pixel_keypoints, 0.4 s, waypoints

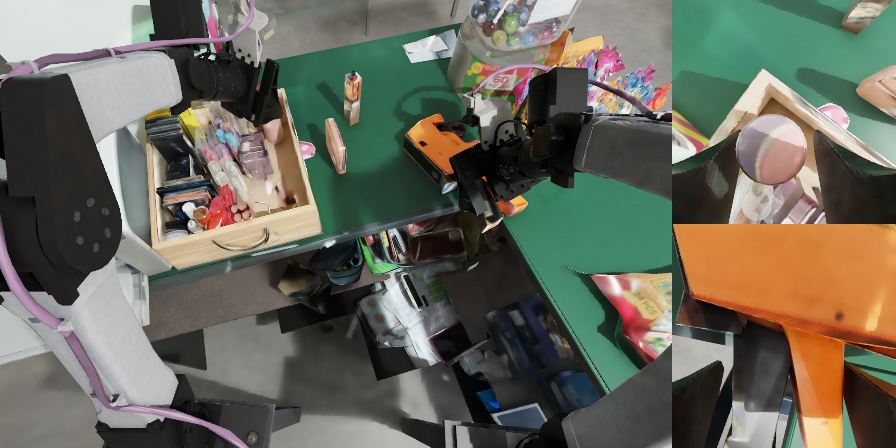R 260 -56 631, -20 1 98, 88 -44 18, 87. L -124 -218 644, 53 -27 80, 78 54 -33, 53. Camera 571, -3 -45 -89

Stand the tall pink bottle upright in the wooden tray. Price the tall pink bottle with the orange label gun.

R695441500620474499670434501 L365302436439315443406286445
